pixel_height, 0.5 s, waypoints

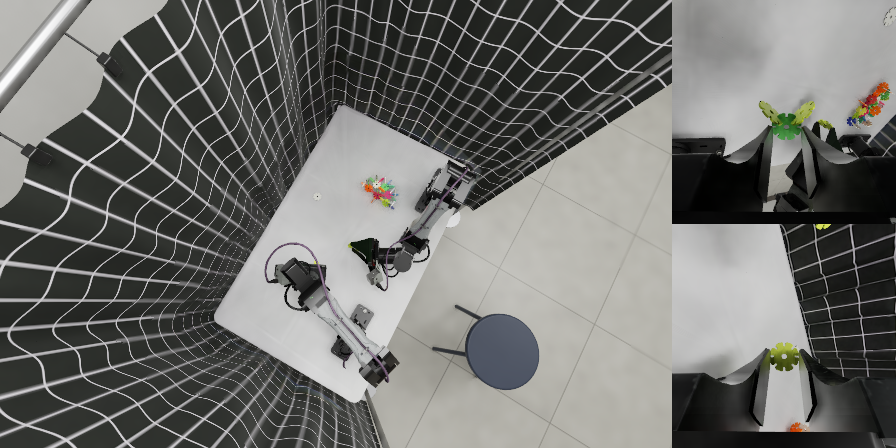R 75 1283 182, -97 24 0, -21 -88 43, 30. L -47 1222 97, -10 92 39, 13 -37 92, 30. Camera 1385, 1 98 21, 100 -1 0

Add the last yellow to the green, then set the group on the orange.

R366241162549489518470 L344250137470458444470
